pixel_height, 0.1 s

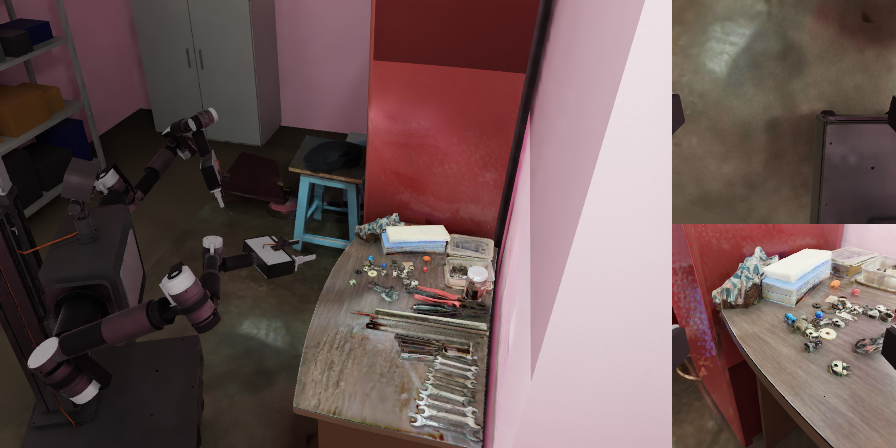R -98 999 1325, 80 22 56, 57 0 -82, 82. L -415 1059 1714, 21 98 -4, 19 -8 -98, 82. Base. Camera 1146, 0 56 83, 100 0 0

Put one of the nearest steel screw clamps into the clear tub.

R303250147500500500500 L218204092497497510500 B500500500
